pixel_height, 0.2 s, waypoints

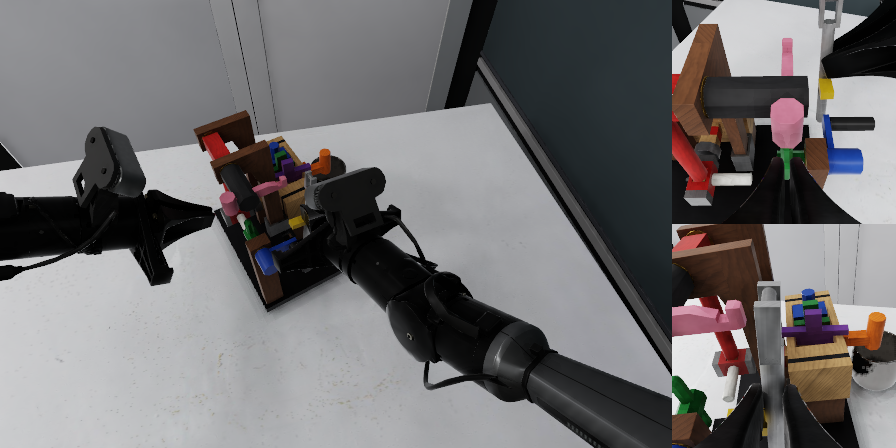R -30 421 319, -51 37 78, 86 13 50, 10. L -163 398 294, 74 50 45, 51 1 -86, 3. Camera 646, 0 81 58, 100 0 0

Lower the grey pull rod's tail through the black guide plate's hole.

R303202232503500505490 L201217248500500500499
